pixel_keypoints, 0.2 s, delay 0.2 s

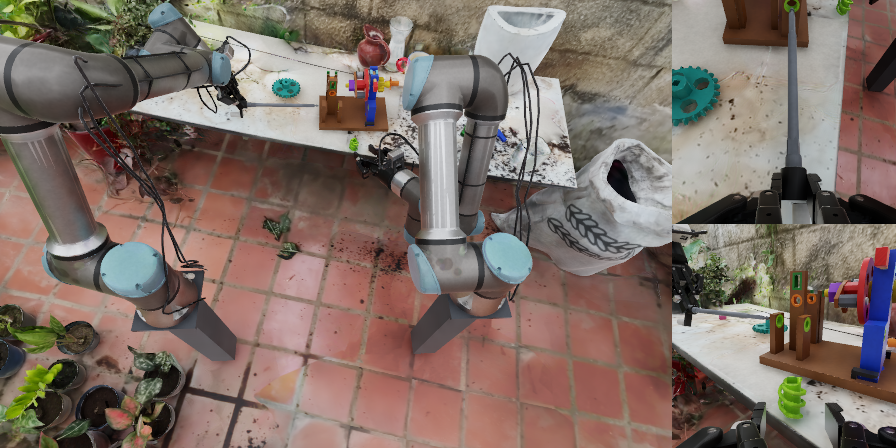R 86 -223 1176, -55 -57 60, 83 -46 32, 51. L -299 -380 1186, 44 46 77, 4 85 -53, 23. Camera 944, 2 -50 -87

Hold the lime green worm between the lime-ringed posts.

R543412524509391520530376522 L379276500405322505406316495
